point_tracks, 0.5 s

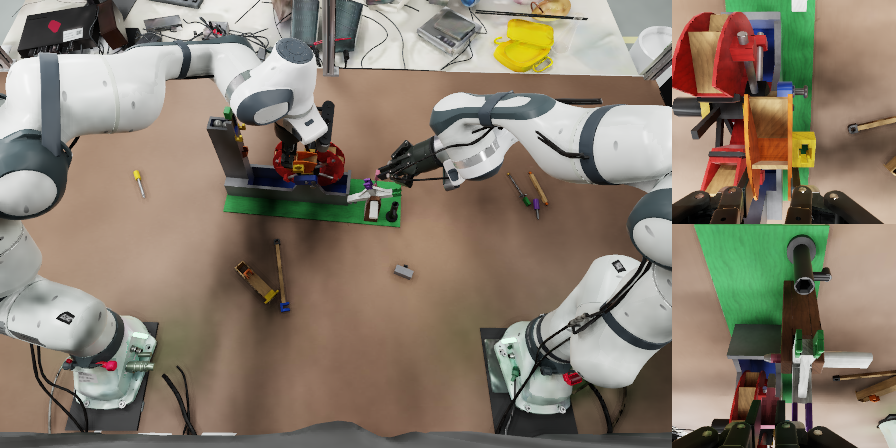R 127 -134 1075, -71 23 66, -10 90 -43, 15. L -120 -168 1048, -13 42 90, -8 90 -43, 32. Camera 1092, 2 -44 -90
0: (422.8, 157.6, 0.996)
1: (384.3, 167.5, 1.083)
2: (383.6, 178.7, 1.068)
10: (290.7, 129.5, 0.940)
11: (287.9, 167.2, 1.036)
12: (290.6, 150.2, 1.059)

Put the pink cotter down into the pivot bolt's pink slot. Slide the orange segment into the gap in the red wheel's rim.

0: (422.8, 157.5, 0.996)
1: (384.2, 169.8, 1.080)
2: (383.8, 176.3, 1.071)
10: (292.5, 128.6, 0.938)
11: (290.2, 161.7, 1.041)
12: (291.3, 155.2, 1.050)
